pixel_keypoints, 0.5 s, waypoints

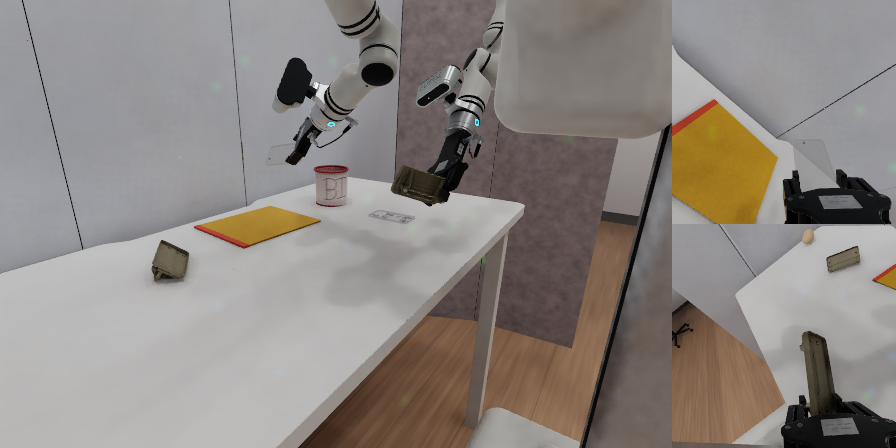R 179 -50 712, -39 86 -34, -44 15 89, 36. L -88 -163 865, -46 28 84, 24 -88 42, 54. Camera 287, 0 -95 -32

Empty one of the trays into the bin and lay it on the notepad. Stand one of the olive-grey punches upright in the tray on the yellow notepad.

R619379499603456522596460478 L449419439428454430415461438
